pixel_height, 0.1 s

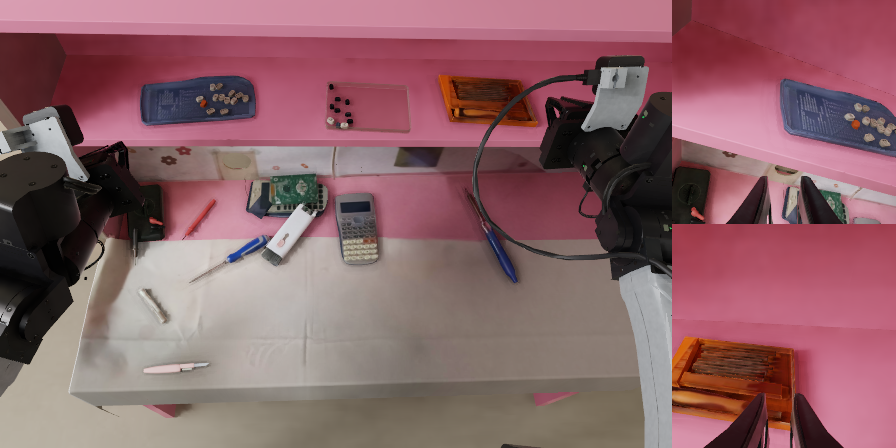R 313 461 442, -11 28 95, 99 0 11, 15. L -252 492 367, 0 31 95, 93 -35 12, 16. Camera 858, 4 87 49, 100 -5 0

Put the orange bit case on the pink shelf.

R567116402499499499501 L113153365500500500501
